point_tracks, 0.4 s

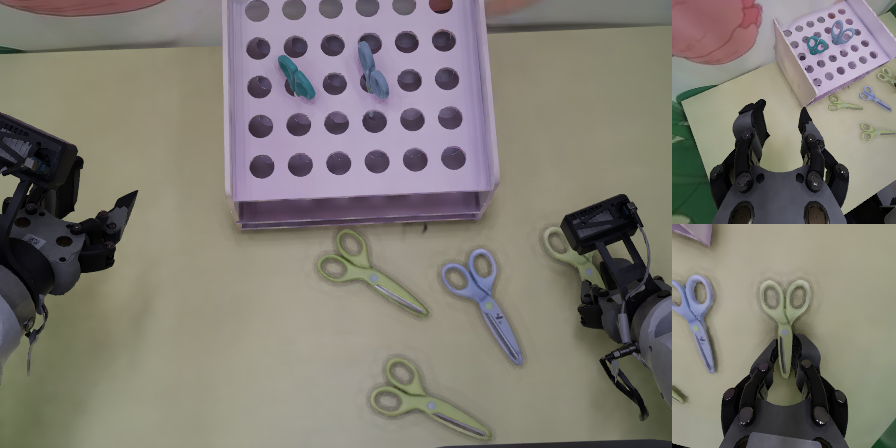R 287 68 1040, -18 -21 96, 93 -35 10, 18. L -209 -28 846, 35 -55 75, 91 38 -15, 42. Camera 1037, 0 -26 -97
0: (651.7, 318.9, 0.925)
1: (581.8, 292.0, 1.039)
2: (612.8, 279.7, 1.042)
10: (21.5, 272.1, 0.756)
11: (133.0, 205.6, 0.842)
12: (72.0, 179.4, 0.851)

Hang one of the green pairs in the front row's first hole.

0: (651.6, 315.6, 0.902)
1: (586.8, 283.6, 1.016)
2: (603.6, 276.8, 1.018)
10: (84.3, 285.3, 0.765)
11: (202.6, 229.7, 0.844)
12: (146.3, 200.0, 0.861)
